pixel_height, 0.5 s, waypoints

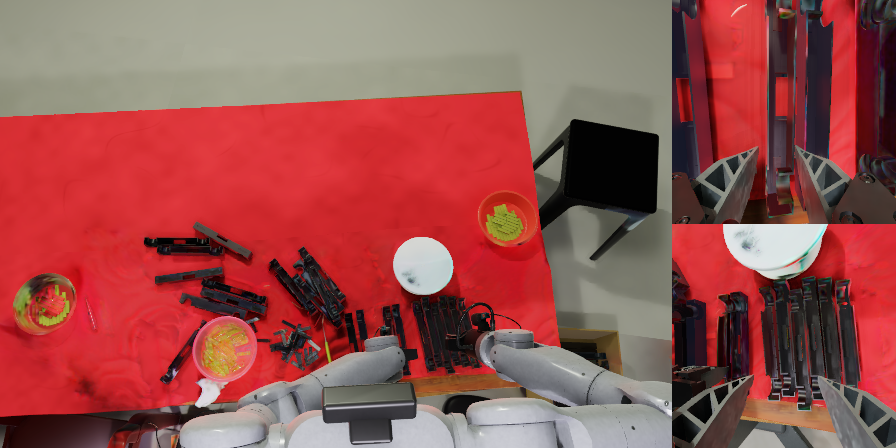R 282 1367 184, -25 94 25, 97 24 7, 50. L 129 1492 149, 14 98 11, 98 -15 12, 29. Camera 1524, -1 94 34, 100 1 0

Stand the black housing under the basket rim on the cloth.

R458339156500500500501 L393358055500500500502
